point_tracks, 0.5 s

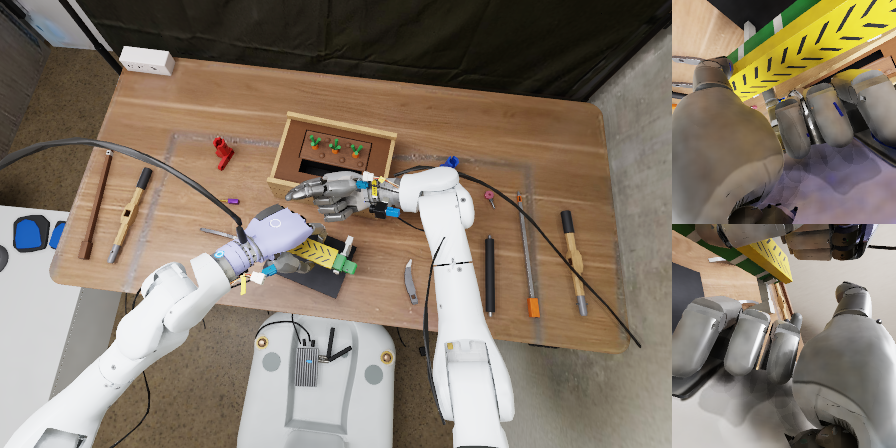R -83 -50 699, -86 41 -30, 33 2 -94, 49, tips -68 -131 232, -64 -190 233, -30 -142 132, -10 -145 128, 10 -152 121. L -46 58 710, 25 33 91, 37 -90 23, 37, tips -58 150 216, -58 200 218, -24 158 120, -4 160 116, 15 166 107. Camera 882, 0 -27 -96
0: (345.7, 177.2, 0.734)
1: (291.3, 200.0, 0.731)
2: (298.8, 198.3, 0.666)
3: (-0.068, -0.131, 0.232)
4: (-0.064, -0.190, 0.233)
5: (-0.030, -0.142, 0.132)
6: (-0.010, -0.145, 0.128)
7: (0.010, -0.152, 0.121)
10: (291.9, 234.4, 0.601)
11: (318.7, 239.7, 0.716)
12: (308.2, 265.2, 0.703)
13: (-0.058, 0.150, 0.216)
14: (-0.058, 0.200, 0.218)
15: (-0.024, 0.158, 0.120)
16: (-0.004, 0.160, 0.116)
17: (0.015, 0.166, 0.107)

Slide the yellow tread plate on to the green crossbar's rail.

0: (345.6, 177.2, 0.734)
1: (291.1, 200.0, 0.732)
2: (298.8, 198.3, 0.665)
6: (-0.009, -0.145, 0.128)
10: (301.2, 238.2, 0.599)
11: (323.3, 251.1, 0.710)
12: (319.6, 260.1, 0.706)
